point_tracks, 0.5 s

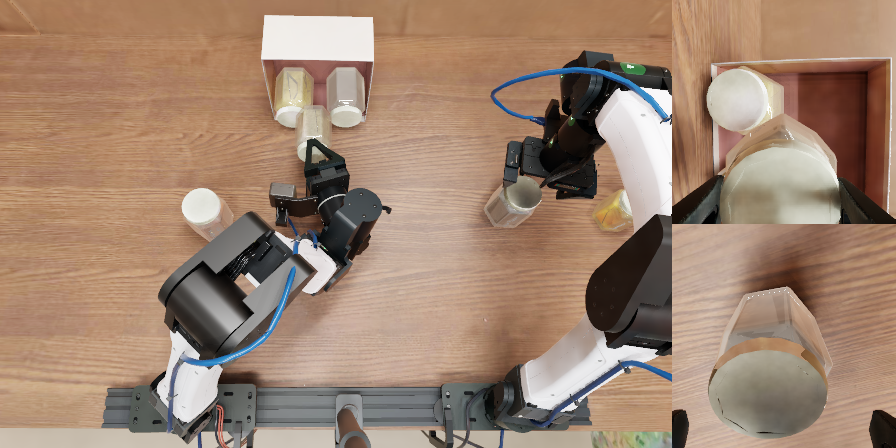R 331 -62 727, -1 40 92, 97 22 -9, 87. L -40 -121 763, -34 -84 42, 4 -46 -89, 54. Camera 791, 2 -31 -95
0: (569.3, 147.2, 0.617)
1: (501.3, 180.4, 0.732)
2: (565.9, 194.1, 0.722)
10: (336.7, 211.5, 0.712)
11: (313.1, 141.7, 0.730)
12: (313.5, 166.9, 0.795)

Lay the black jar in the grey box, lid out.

0: (571.1, 143.6, 0.614)
1: (500.8, 176.3, 0.728)
2: (565.0, 191.1, 0.722)
10: (342.1, 207.9, 0.707)
11: (318.1, 144.5, 0.740)
12: (318.4, 155.4, 0.770)
